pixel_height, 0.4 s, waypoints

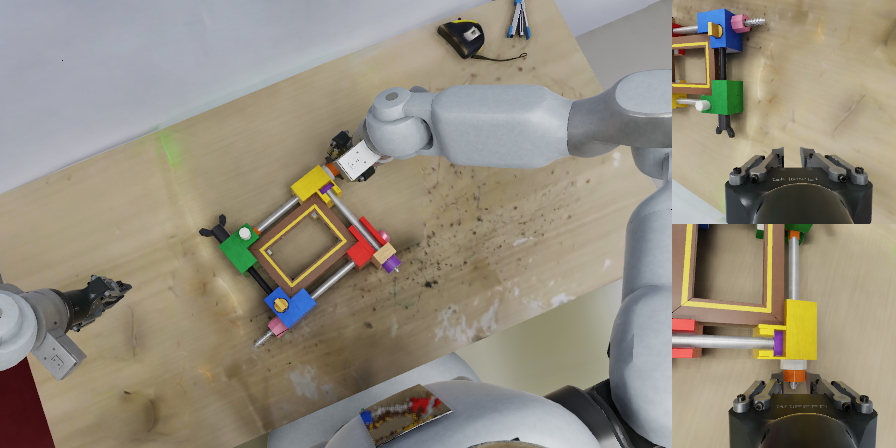R -6 1209 375, -35 94 7, -62 -28 73, 26. L -345 1101 132, 25 93 28, -68 37 -63, 20. Camera 1239, 0 98 22, 100 0 0

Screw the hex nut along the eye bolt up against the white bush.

R334163029478501479490 L124292137500500500501
